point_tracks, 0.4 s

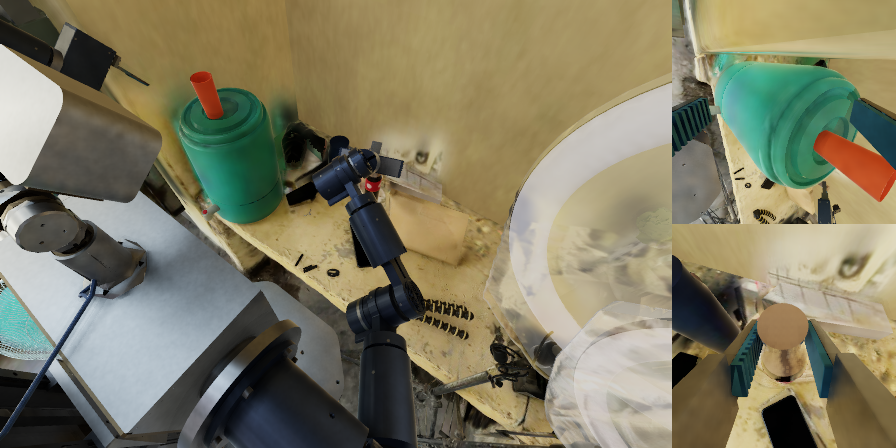R 118 -183 876, 23 -20 95, 95 25 -18, 29. L -496 -304 725, 32 6 95, 50 -86 -12, 92. Camera 1427, 0 -54 -84
0: (371.3, 162.5, 0.762)
1: (367.9, 160.5, 0.880)
2: (384.1, 164.0, 0.872)
10: (77.6, 73.9, 0.612)
11: (143.3, 79.3, 0.719)
12: (124.3, 120.6, 0.732)

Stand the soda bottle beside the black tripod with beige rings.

0: (364.9, 181.5, 0.716)
1: (370.9, 178.7, 0.831)
2: (377.8, 180.6, 0.826)
10: (77.5, 73.8, 0.612)
11: (143.3, 79.1, 0.719)
12: (124.3, 120.4, 0.732)
